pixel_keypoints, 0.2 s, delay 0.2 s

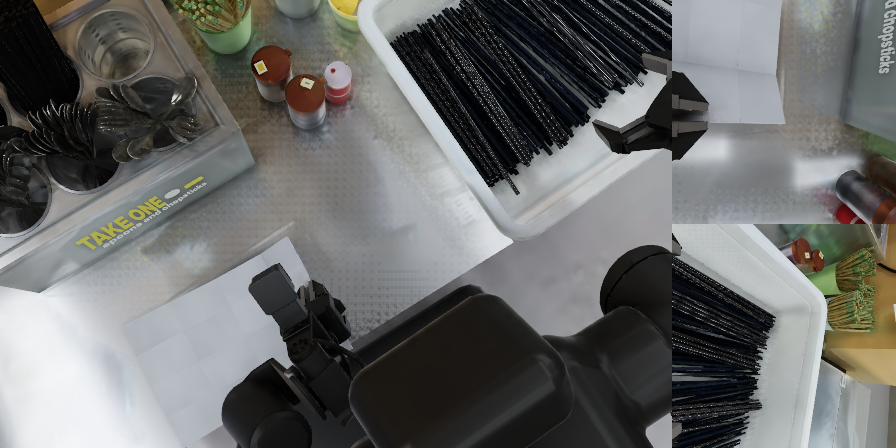R 364 -177 1108, -66 -39 64, 60 -79 14, 107. L -36 101 1203, -8 -39 92, 84 -52 -14, 9. Camera 1302, 0 -15 -99

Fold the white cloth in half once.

L414719448432632448420642450
